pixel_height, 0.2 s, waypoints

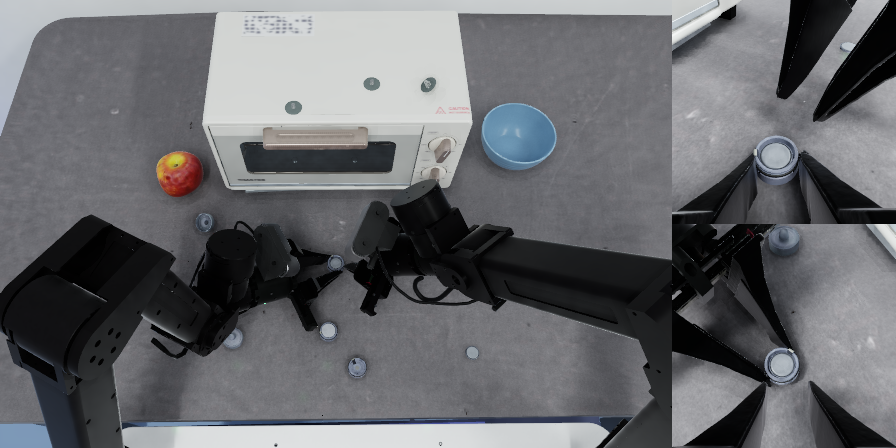R 24 737 302, -61 75 26, 41 1 91, 25. L -15 770 303, 81 42 40, 44 0 -90, 26. Camera 779, -1 90 44, 100 1 0

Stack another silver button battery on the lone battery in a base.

R423267032501500499505 L330266010499499501495
